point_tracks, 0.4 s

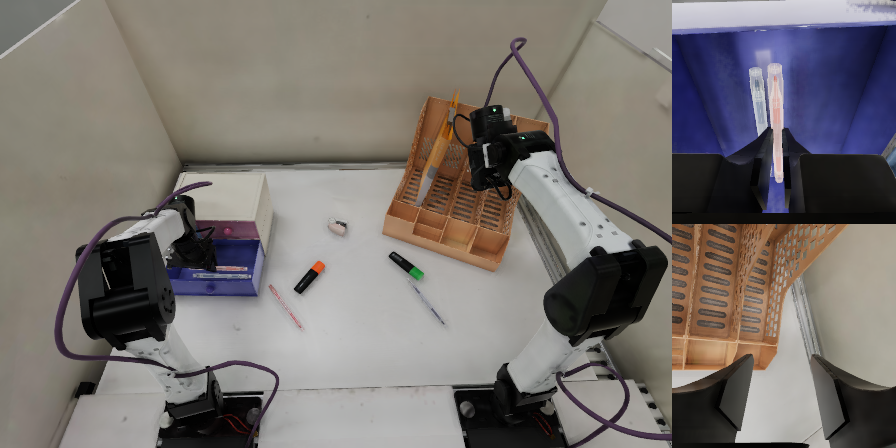R 381 -99 760, 52 -8 85, 84 -11 -52, 54. L -331 113 880, -17 49 86, 2 -87 50, 10. Camera 795, 0 -62 -78
0: (497.6, 179.1, 0.657)
1: (485.6, 183.6, 0.779)
2: (521.6, 177.7, 0.740)
10: (203.2, 247.5, 0.777)
11: (212.1, 261.6, 0.887)
12: (209.7, 272.2, 0.872)

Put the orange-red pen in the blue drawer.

0: (497.5, 179.0, 0.658)
1: (485.4, 183.5, 0.779)
2: (521.7, 177.6, 0.740)
10: (203.3, 247.8, 0.775)
11: (212.8, 260.9, 0.887)
12: (209.4, 275.3, 0.866)
